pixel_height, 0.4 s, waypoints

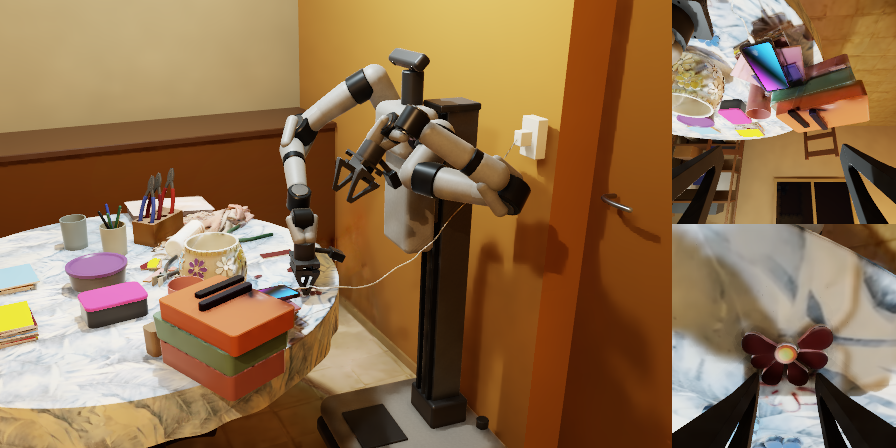R -86 802 1693, -1 100 -1, 25 0 -97, 42. L 19 483 1543, -56 81 -20, 36 1 -93, 89. Camera 816, 0 34 94, 100 0 0

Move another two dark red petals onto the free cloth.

R305288013500500500486 L344192333
